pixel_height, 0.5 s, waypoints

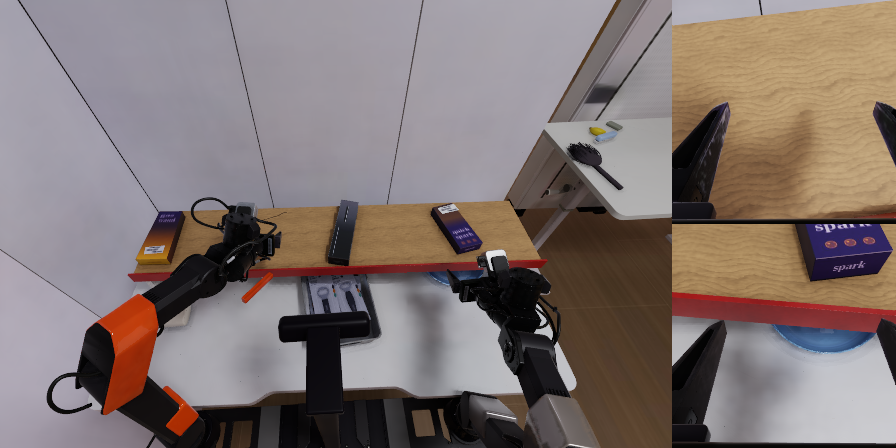R 310 641 390, -9 44 89, 99 -2 11, 93. L -197 612 485, 7 53 85, 100 1 -8, 92. Camera 840, -1 77 64, 100 1 0

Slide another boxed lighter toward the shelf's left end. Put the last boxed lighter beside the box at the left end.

R472223236500481501500 L341233240504509498501
